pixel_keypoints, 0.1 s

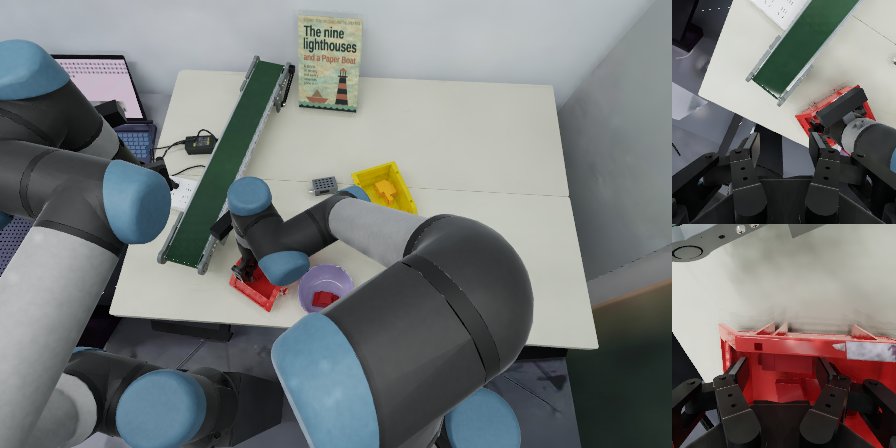R -182 99 920, -11 52 85, 54 -69 49, 64. L -320 -30 659, 4 45 89, 91 -39 15, 48. Camera 931, 1 -41 -91

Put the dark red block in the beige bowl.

R421527506414581508435546504 L273412500331463499294484501
